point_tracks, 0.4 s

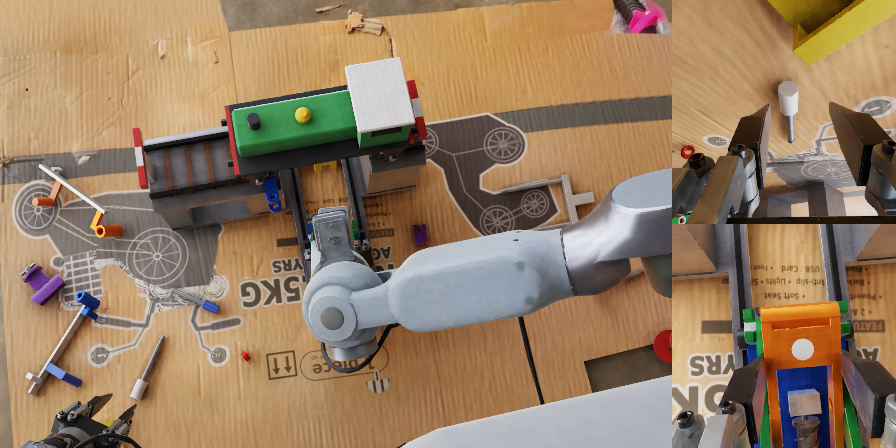R 1 34 1166, -3 -19 98, 99 -16 0, 46. L -313 261 1133, 20 -20 96, -92 -36 11, 38. Camera 1206, 0 -27 -96
0: (339.4, 265.7, 1.048)
1: (315.1, 250.0, 1.166)
2: (358.7, 242.9, 1.166)
10: (77.9, 442.5, 1.018)
11: (102.6, 396.0, 1.136)
12: (138.5, 411.7, 1.129)

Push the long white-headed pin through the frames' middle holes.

0: (339.4, 265.6, 1.048)
1: (330.0, 247.5, 1.166)
2: (343.8, 245.3, 1.166)
10: (86.3, 435.1, 1.027)
11: (109.3, 391.8, 1.146)
12: (144.4, 406.8, 1.139)
